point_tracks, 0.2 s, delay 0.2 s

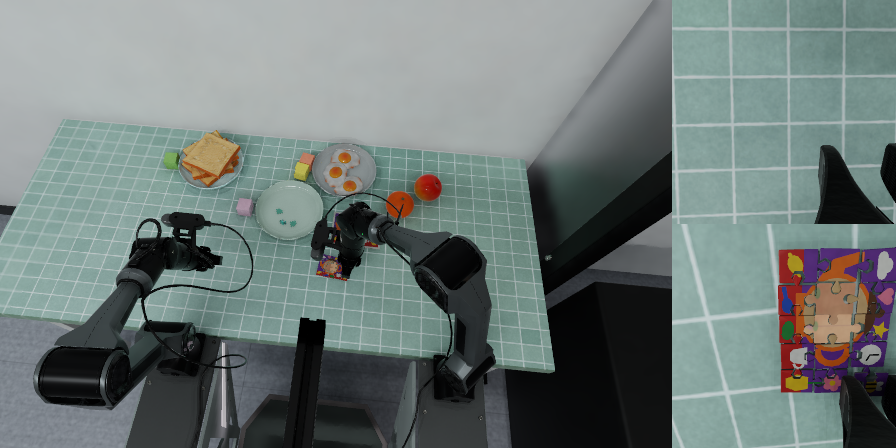R 34 91 1038, -2 46 89, 21 -86 46, 18. L -320 81 965, 2 14 99, 99 10 -3, 28. Camera 979, 2 -46 -89
0: (352.1, 239.7, 0.932)
1: (348.0, 266.9, 1.030)
2: (350.9, 253.5, 1.047)
10: (179.5, 255.2, 0.846)
11: (209.6, 259.6, 0.964)
12: (189.7, 257.6, 0.966)

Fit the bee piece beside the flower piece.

0: (352.0, 240.1, 0.932)
1: (347.7, 268.2, 1.029)
2: (351.0, 252.9, 1.048)
10: (179.6, 255.2, 0.846)
11: (209.8, 259.6, 0.964)
12: (189.6, 257.5, 0.965)
